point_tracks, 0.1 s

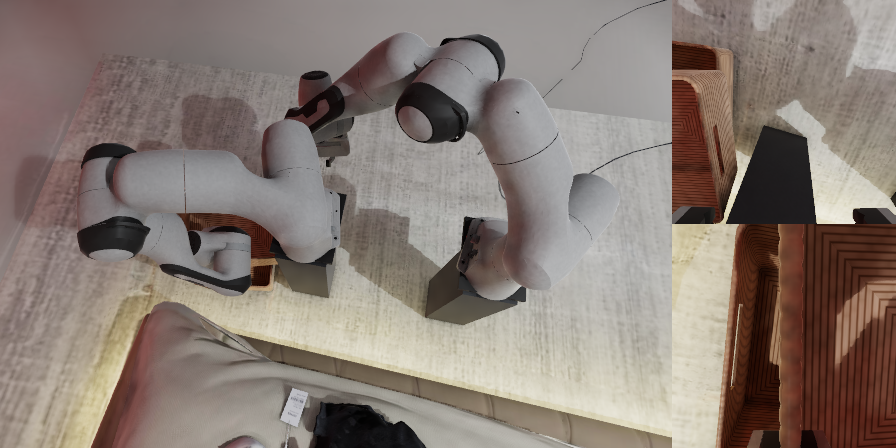R -345 124 1288, 11 26 96, -9 -96 27, 4. L -62 -183 1209, -3 68 73, 99 -5 9, 64. Camera 1493, 0 -35 -94
0: (214.5, 255.6, 1.172)
1: (229.5, 265.9, 1.284)
2: (229.3, 258.7, 1.291)
10: (315.3, 130.0, 1.121)
11: (329.5, 163.2, 1.213)
12: (301.8, 164.3, 1.205)

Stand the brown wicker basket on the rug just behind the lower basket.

0: (214.2, 255.2, 1.171)
1: (229.3, 264.8, 1.284)
2: (229.2, 258.7, 1.289)
10: (304.7, 129.1, 1.151)
11: (317.9, 163.2, 1.238)
12: (292.1, 163.0, 1.232)
